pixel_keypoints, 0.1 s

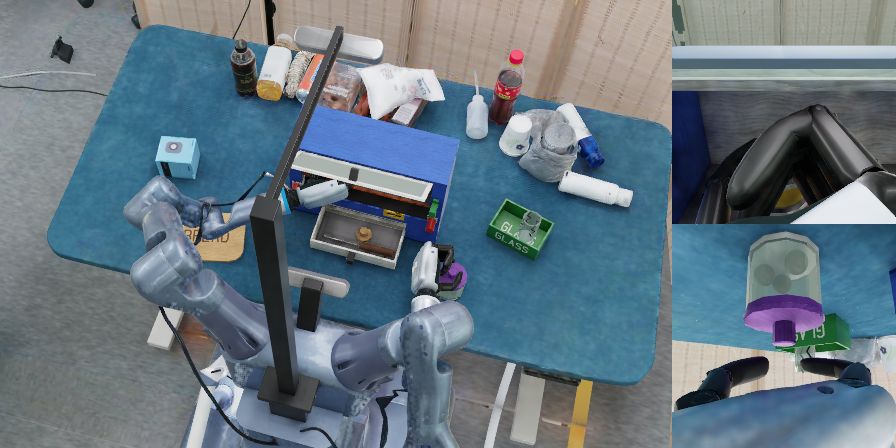R 259 94 1887, 75 0 66, -40 -80 45, 27, tips -2 94 117, -15 119 145, -20 78 90, -37 80 83, -54 81 72. L 6 -148 1919, 28 -80 53, 96 25 -14, 37, tips 1 93 126, 19 123 150, 19 79 82, 36 83 73, 54 83 67. Camera 1787, 0 -49 -87

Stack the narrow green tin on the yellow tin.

R581568500625580499613550501t500500500i500500500l500500500 L485463501510403501493396500t500500500i500500500r500500500l500500500
